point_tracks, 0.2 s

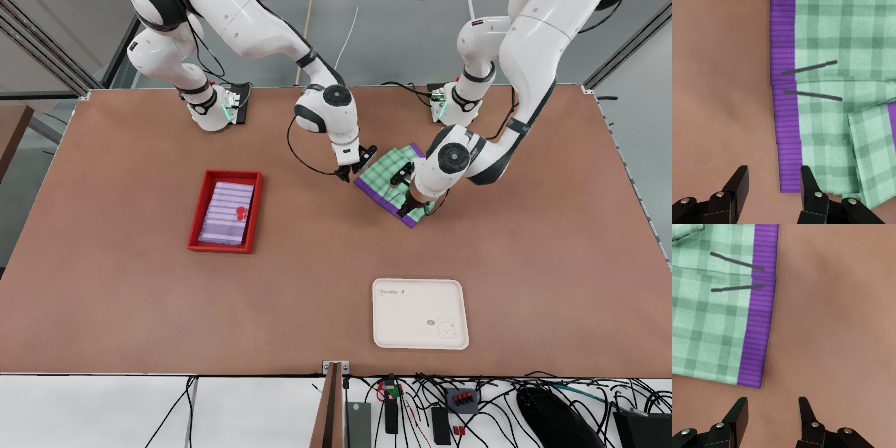R 54 -181 958, 14 39 91, -60 77 -24, 46. L 242 -51 905, -4 26 96, 70 -68 21, 46. Camera 939, -2 -33 -94
0: (347.4, 154.1, 0.848)
1: (356.0, 168.3, 0.965)
2: (345.5, 181.3, 0.950)
10: (417.4, 196.7, 0.789)
11: (411.6, 202.9, 0.912)
12: (399.3, 215.6, 0.898)

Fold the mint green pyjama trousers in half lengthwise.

0: (354.1, 155.7, 0.852)
1: (361.4, 170.6, 0.968)
2: (350.5, 183.0, 0.952)
10: (418.2, 200.1, 0.799)
11: (411.3, 205.4, 0.923)
12: (399.3, 218.2, 0.907)
